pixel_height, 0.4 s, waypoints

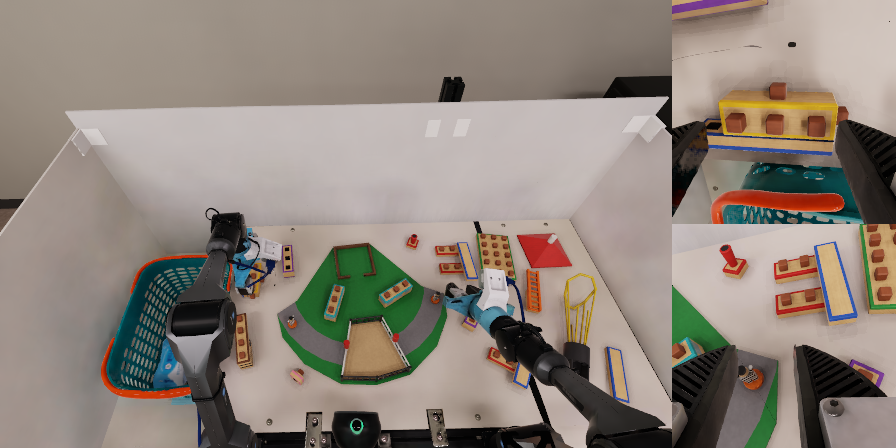R 308 800 425, -10 62 78, 98 20 -3, 37. L -248 840 505, -1 100 10, 0 10 -100, 87. Camera 905, -1 78 63, 100 1 0

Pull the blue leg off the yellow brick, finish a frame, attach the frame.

R461289105500500500499 L253275046496501500499
